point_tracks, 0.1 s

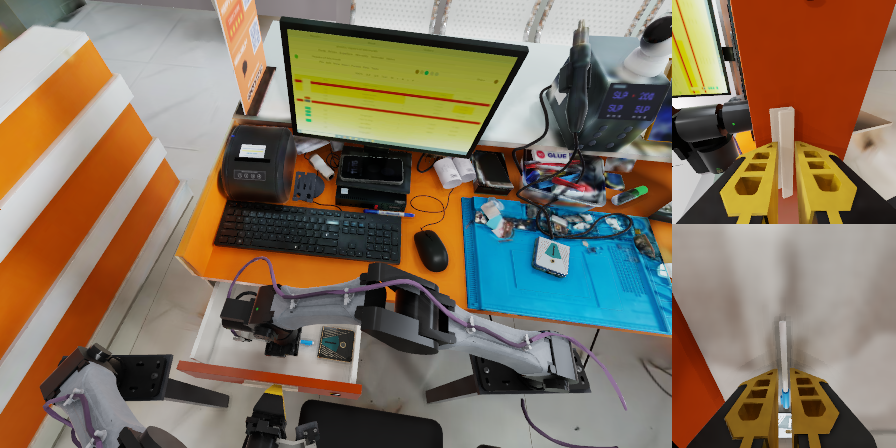R -110 274 783, 2 52 85, 10 -85 51, 7. L -118 340 673, 16 -67 73, -4 73 68, 12. Camera 707, 1 -52 -86
0: (281.2, 327.3, 0.680)
1: (288.4, 346.2, 0.776)
2: (290.5, 334.2, 0.790)
10: (258.3, 462.0, 0.586)
11: (278.4, 394.7, 0.684)
12: (277.1, 388.5, 0.663)

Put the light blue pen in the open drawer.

0: (279.0, 324.7, 0.687)
1: (286.0, 342.0, 0.785)
2: (287.6, 333.3, 0.795)
10: (258.4, 461.8, 0.586)
11: (278.2, 393.4, 0.680)
12: (277.4, 389.5, 0.667)
